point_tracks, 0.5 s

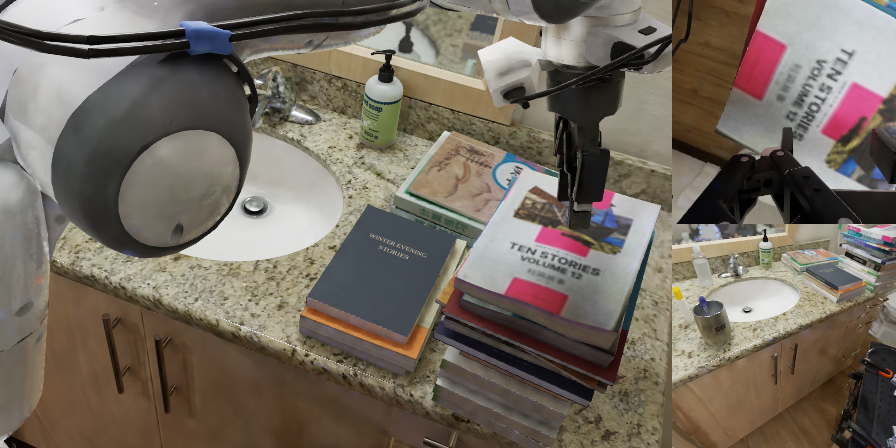R 256 -18 801, 6 87 48, 8 -49 87, 60. Camera 813, 8 -72 -68
0: (583.3, 102.4, 0.743)
1: (579.6, 225.7, 0.766)
2: (565.1, 191.1, 0.836)

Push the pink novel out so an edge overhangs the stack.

0: (673.9, 126.7, 0.716)
1: (637.5, 246.7, 0.758)
2: (639.5, 204.7, 0.819)
